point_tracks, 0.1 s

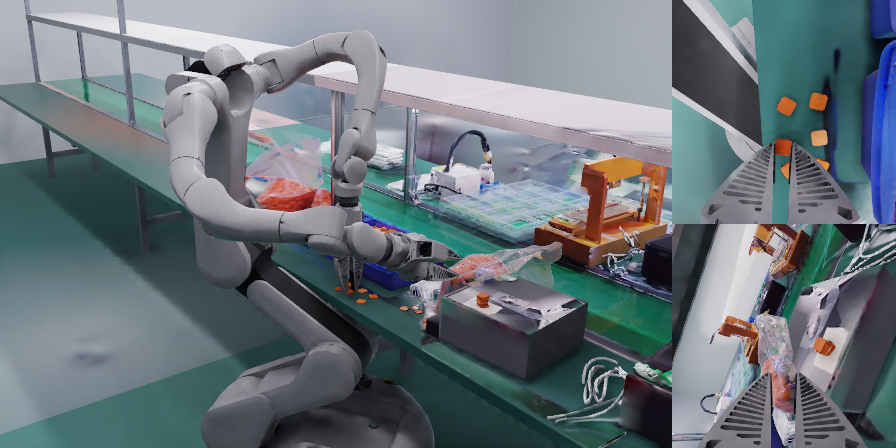R 270 97 1648, 71 19 67, -6 98 -21, 31. L 37 175 1969, 2 95 31, 84 -18 50, 20. Camera 869, 0 -94 -34
0: (420.2, 258.1, 1.567)
1: (453.8, 255.5, 1.653)
2: (453.1, 277.3, 1.643)
10: (348.9, 246.4, 1.932)
11: (355.5, 286.1, 1.979)
12: (343.3, 289.3, 1.959)

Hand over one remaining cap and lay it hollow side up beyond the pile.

0: (420.0, 258.4, 1.569)
1: (453.4, 255.2, 1.655)
2: (452.7, 278.0, 1.644)
10: (350.5, 236.6, 1.913)
11: (356.3, 276.5, 1.962)
12: (345.2, 279.8, 1.941)
